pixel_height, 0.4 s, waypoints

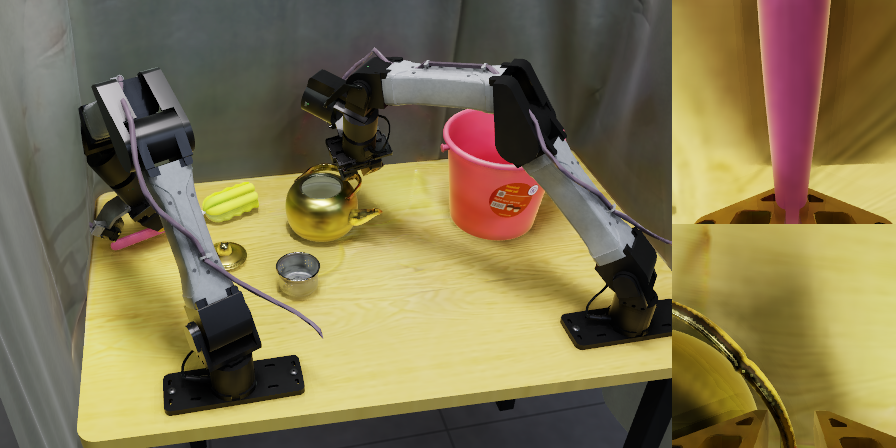R 38 762 1143, -1 90 44, 94 -14 30, 17. L -311 828 1075, 37 91 20, -49 1 87, 1. Camera 852, 0 61 79, 100 0 0

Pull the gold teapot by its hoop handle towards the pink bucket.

R357173086500500500495 L165223024500500500499
